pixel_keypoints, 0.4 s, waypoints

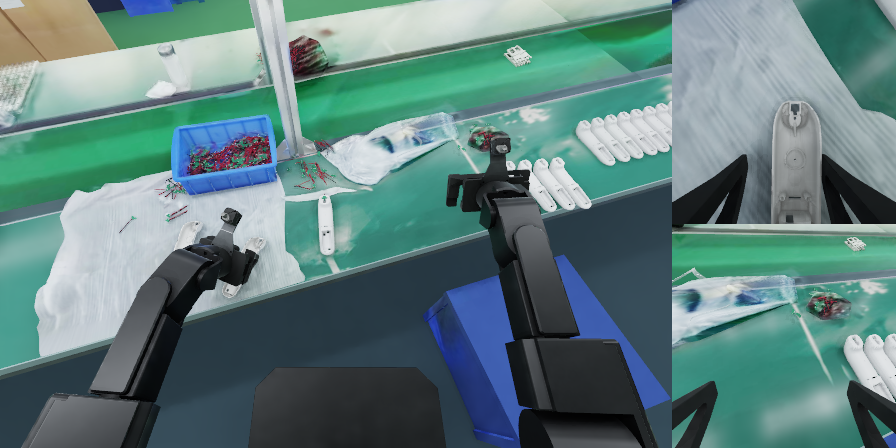R 296 -97 629, 9 -49 86, 99 -5 -13, 99. L -203 67 654, 22 -6 97, 93 32 -19, 56. Base. Camera 626, -1 -50 -87

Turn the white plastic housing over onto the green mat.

L374562512424556508392537510 B500500500
